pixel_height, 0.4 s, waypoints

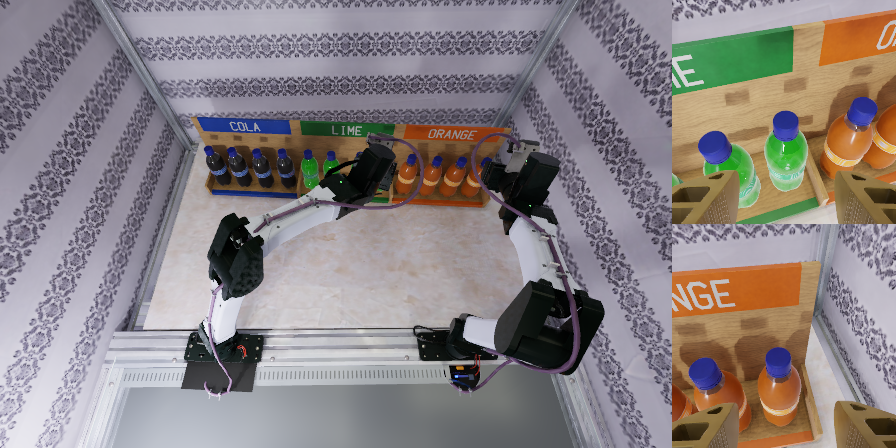R 427 609 513, 19 41 89, 98 -1 -21, 47. L 108 614 540, 31 43 85, 94 1 -35, 47. Camera 848, -1 87 49, 100 1 0

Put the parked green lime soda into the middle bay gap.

R502167239500500500501 L379162233500500500501
